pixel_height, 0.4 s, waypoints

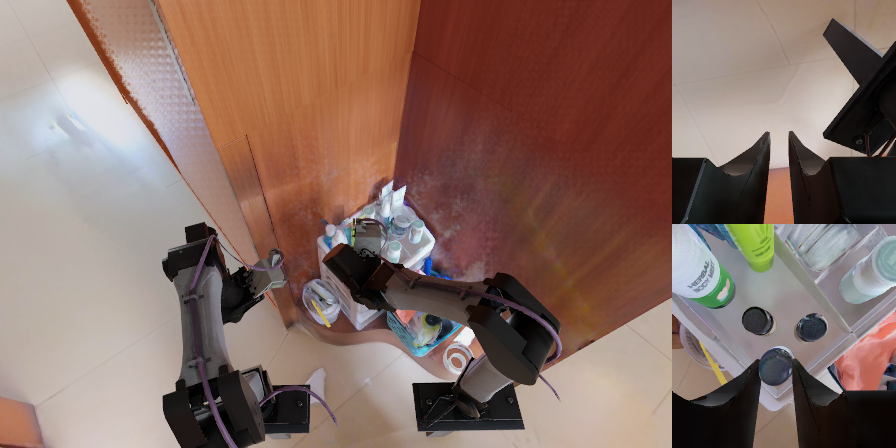R 49 845 436, 5 65 76, 100 -2 -5, 23. L -232 777 301, 23 97 10, 47 -2 -88, 13. Camera 1160, -2 82 57, 100 2 0

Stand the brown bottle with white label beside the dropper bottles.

R364267343500500501510 L237314382500500500499
